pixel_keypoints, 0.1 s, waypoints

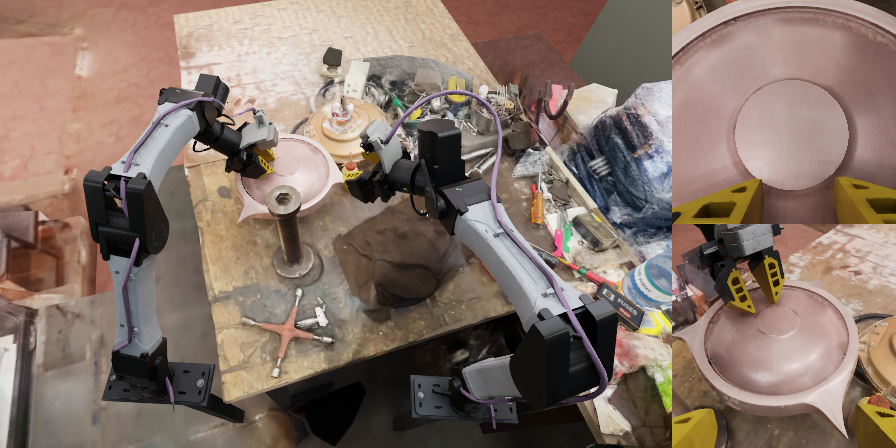R 42 -109 760, -75 -25 61, 57 -72 40, 61. L -152 -135 901, 70 34 62, 2 87 -50, 32. Camera 874, 2 -50 -87

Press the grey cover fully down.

R576431499509437497534393501 L377364466425429455427380481
